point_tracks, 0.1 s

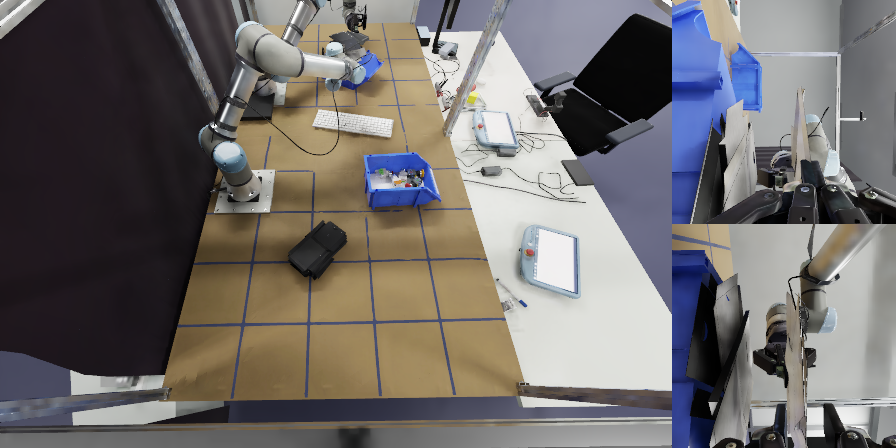R 37 -944 1446, 16 -86 49, -1 -50 -87, 28. L 122 -1123 1561, 16 82 -55, 2 -56 -83, 1. Camera 1018, -1 -49 -87
0: (339.4, 62.2, 1.387)
1: (342.8, 54.4, 1.467)
2: (342.9, 44.9, 1.425)
10: (352.8, 23.8, 1.628)
11: (357.0, 29.9, 1.553)
12: (356.7, 34.1, 1.570)

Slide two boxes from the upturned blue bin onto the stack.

0: (340.0, 60.2, 1.396)
1: (343.4, 52.6, 1.476)
2: (343.5, 43.1, 1.434)
10: (352.9, 24.0, 1.627)
11: (357.0, 30.3, 1.552)
12: (356.7, 34.2, 1.569)
